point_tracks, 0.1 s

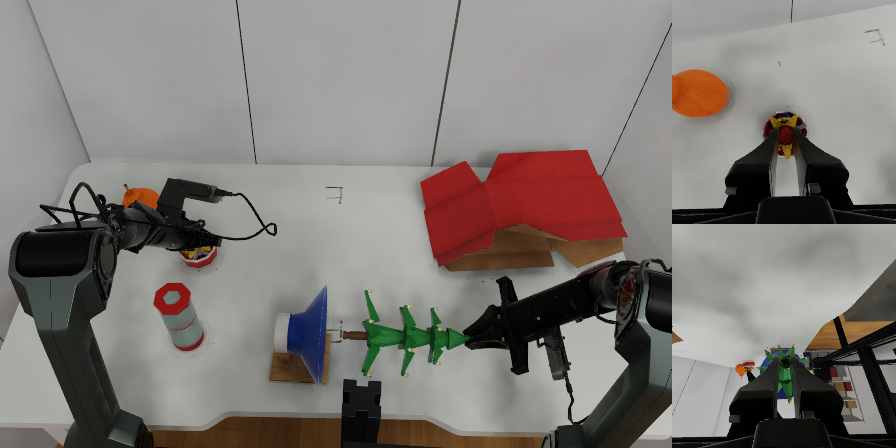R 227 188 975, -71 43 56, -3 77 -64, 13. L -275 21 1133, 14 8 99, 97 19 -15, 17. Camera 980, 0 -62 -79
0: (539.9, 313.2, 0.908)
1: (472.8, 329.5, 0.985)
2: (475.1, 347.5, 0.964)
10: (165.1, 230.6, 1.014)
11: (200.8, 237.0, 1.130)
12: (182.7, 233.2, 1.135)

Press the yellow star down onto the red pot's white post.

0: (539.9, 313.1, 0.908)
1: (473.3, 332.9, 0.981)
2: (474.6, 343.8, 0.968)
10: (163.8, 232.3, 1.019)
11: (194.2, 236.3, 1.137)
12: (184.4, 234.4, 1.139)
